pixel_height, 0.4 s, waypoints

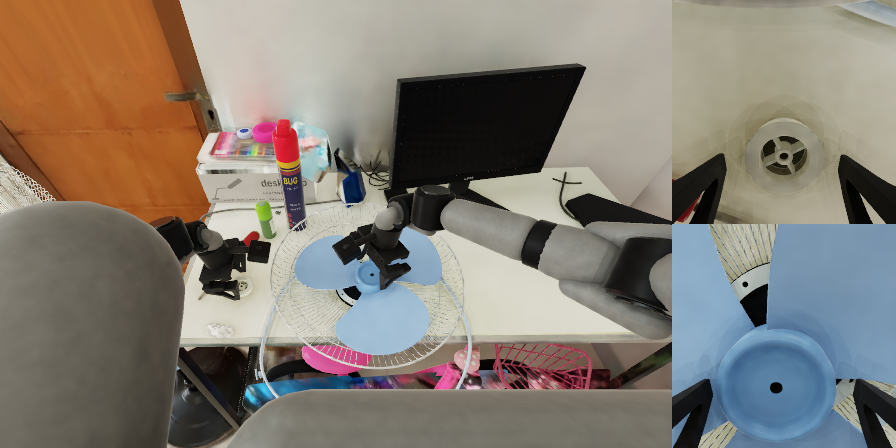R 64 591 432, -20 97 -11, -49 0 87, 89. L -235 618 424, 20 98 1, 2 0 -100, 71. Base. Camera 645, -2 72 70, 100 3 0

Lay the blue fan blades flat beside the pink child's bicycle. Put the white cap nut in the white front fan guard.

R371272049500500500500 L239283022500500500502 B500500500
